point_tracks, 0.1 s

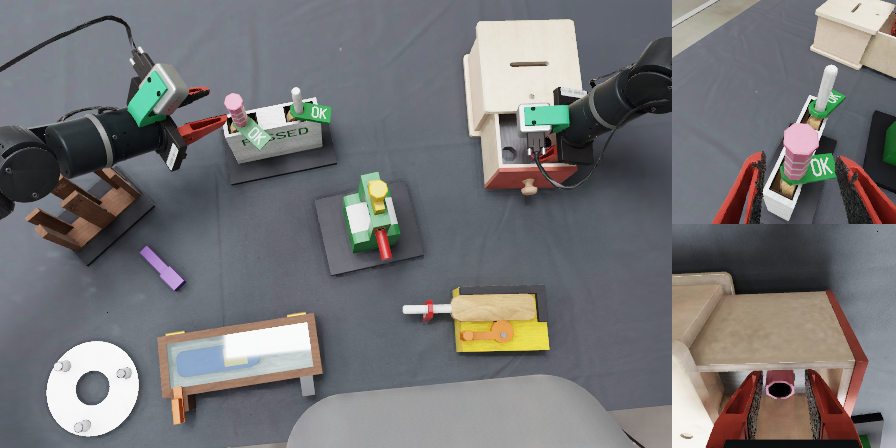R 317 -118 885, -26 20 94, -2 98 -22, 34. L -163 -146 745, 71 -37 60, 57 80 -19, 38. Camera 921, 0 -22 -98
0: (600.7, 115.5, 0.772)
1: (544.8, 128.7, 0.891)
2: (546.9, 162.8, 0.879)
10: (120.2, 135.4, 0.674)
11: (220.3, 126.5, 0.740)
12: (196.1, 91.7, 0.751)

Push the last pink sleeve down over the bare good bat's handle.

0: (600.0, 115.1, 0.773)
1: (544.8, 138.8, 0.888)
2: (545.5, 151.3, 0.884)
10: (120.2, 135.4, 0.674)
11: (220.3, 126.5, 0.740)
12: (196.2, 91.8, 0.751)
